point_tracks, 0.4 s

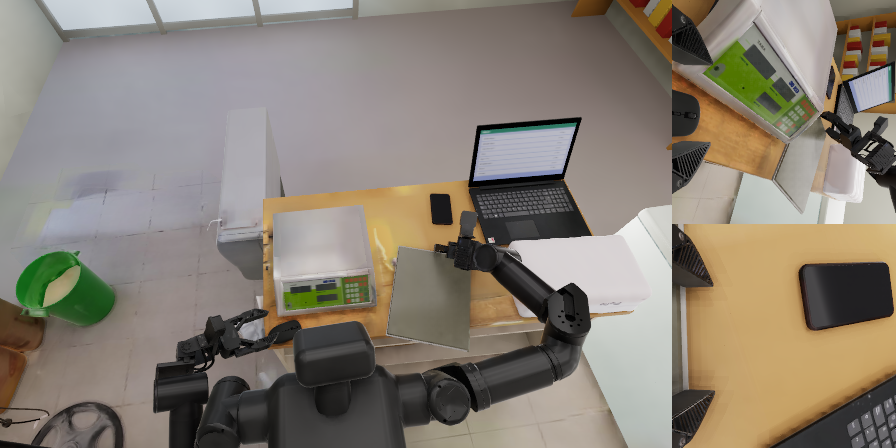R 414 96 1347, 14 6 99, 97 18 -15, 89. L -190 296 1122, 80 -16 58, 49 73 -47, 68. Camera 1207, -3 -53 -85
0: (458.9, 251.4, 1.228)
1: (437.1, 248.2, 1.355)
2: (468.5, 253.9, 1.339)
10: (232.9, 338.0, 1.053)
11: (278.1, 337.3, 1.102)
12: (265.7, 311.7, 1.143)

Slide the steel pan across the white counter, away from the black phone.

0: (462.4, 265.4, 1.203)
1: (441.1, 260.5, 1.331)
2: (472.9, 268.6, 1.311)
10: (232.9, 337.9, 1.053)
11: (278.1, 337.3, 1.101)
12: (265.6, 311.5, 1.143)
